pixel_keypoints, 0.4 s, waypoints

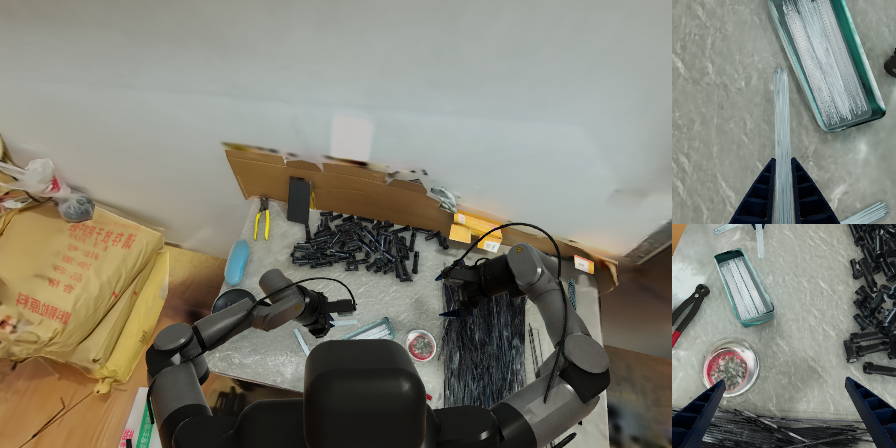R 292 199 1203, -60 39 70, 0 -87 49, 98. L -15 288 1269, 44 41 80, 9 87 -49, 12. Camera 1313, 2 -49 -87

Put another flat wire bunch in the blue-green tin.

R641588500608636502602580499 L491646491512660496511650492
